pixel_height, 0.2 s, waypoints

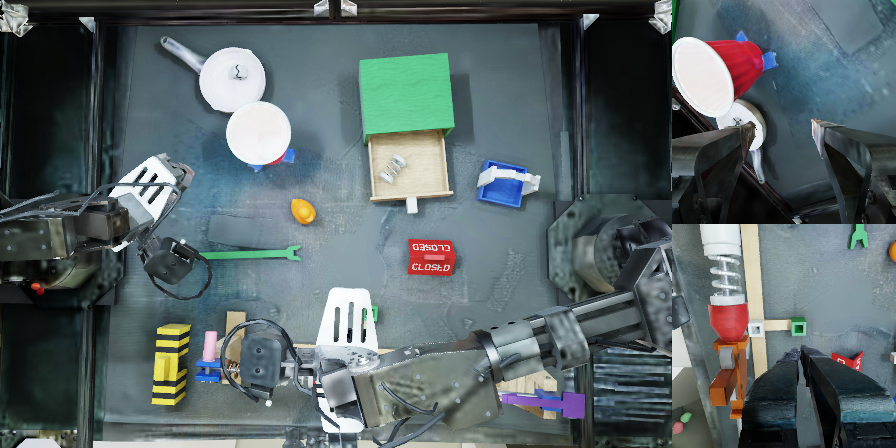R -8 622 -107, -16 99 1, 6 0 100, 0. L -245 685 107, 28 89 35, -69 44 -57, 42. Camera 846, -2 100 7, 100 2 0

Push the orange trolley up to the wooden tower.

R327379229500498505500 L167233167525525523503
